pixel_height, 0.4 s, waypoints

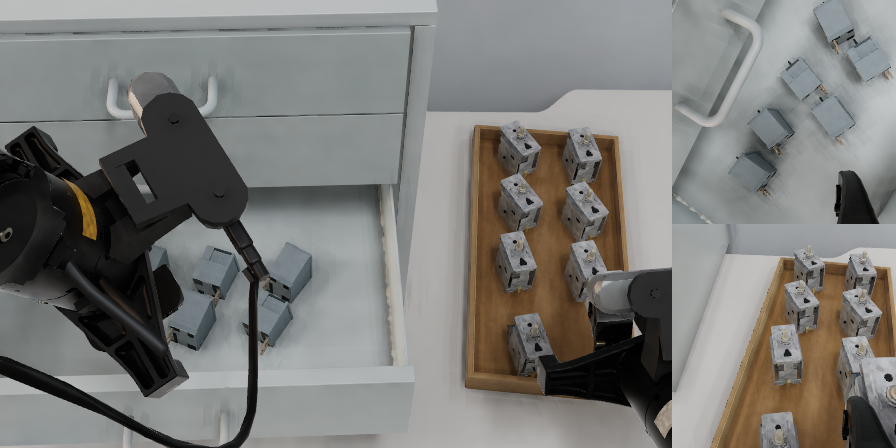R 214 651 409, -10 46 88, 99 1 11, 26. L -106 514 344, 21 88 42, 53 26 -81, 32. Camera 765, 1 80 60, 100 -1 0

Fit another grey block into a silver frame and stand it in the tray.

R623320108498501499474 L156300220483464491501
